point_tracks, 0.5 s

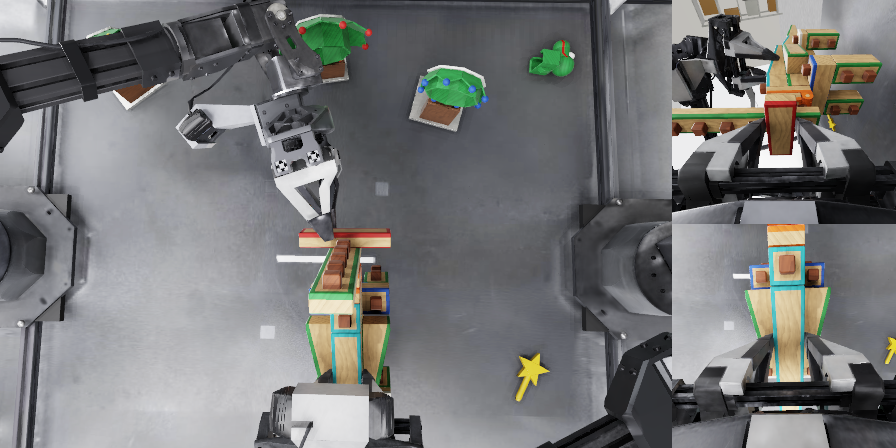R 13 168 511, 8 -43 90, 100 -2 -9, 31. L -10 4 501, 27 95 13, 7 -15 99, 31. Camera 712, 1 -9 -100
0: (339.8, 480.0, 0.403)
1: (324.1, 377.9, 0.513)
2: (371.2, 378.4, 0.508)
10: (294.3, 116.8, 0.486)
11: (328.3, 223.6, 0.526)
12: (324.1, 231.3, 0.476)

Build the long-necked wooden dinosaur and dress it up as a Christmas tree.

0: (338.9, 476.0, 0.404)
1: (338.3, 374.4, 0.512)
2: (356.6, 374.8, 0.510)
10: (294.7, 117.1, 0.485)
11: (325.9, 226.9, 0.509)
12: (324.0, 229.9, 0.489)
